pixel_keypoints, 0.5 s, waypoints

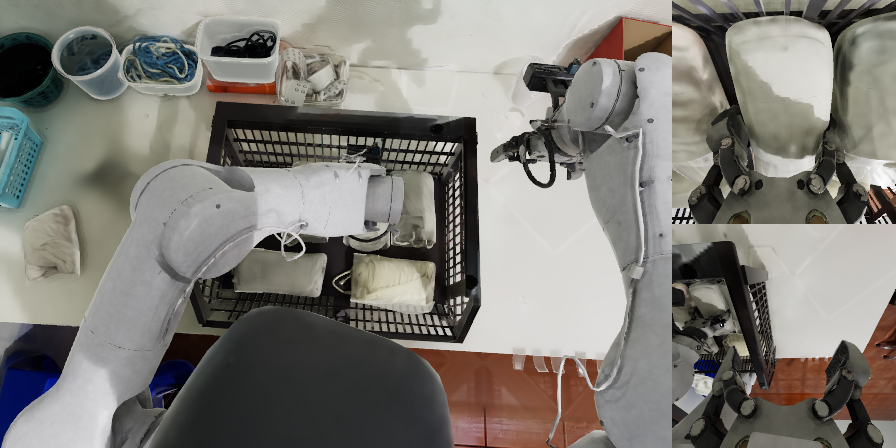R 323 -104 708, 1 12 99, 99 10 -3, 120. L 63 -33 935, 3 3 100, 100 7 -3, 93. Camera 923, 0 -29 -96

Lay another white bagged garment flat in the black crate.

R729373499649401500735414499 L530471504545479504510474503
